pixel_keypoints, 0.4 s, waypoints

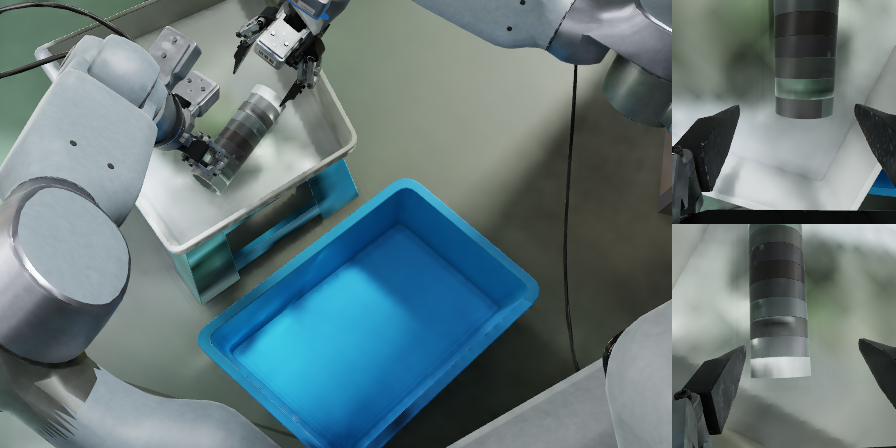R -104 -187 1138, -46 52 72, -81 -58 -10, 74. L -182 -91 1104, 12 15 98, 84 52 -18, 74. Camera 1380, 0 -29 -96

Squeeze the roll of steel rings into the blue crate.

R465236553455350547405294550 L353399559403454554351405552
